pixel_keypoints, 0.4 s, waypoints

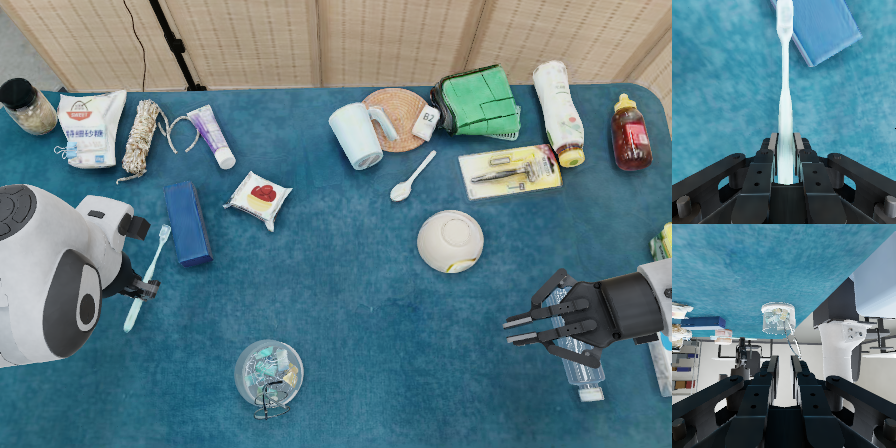R 245 141 630, -89 30 34, 18 92 -36, 12. L -321 109 767, 2 37 93, 97 23 -11, 12. Camera 828, -2 -37 -93

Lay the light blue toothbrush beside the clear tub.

R781625500 L359577430388610442376606439
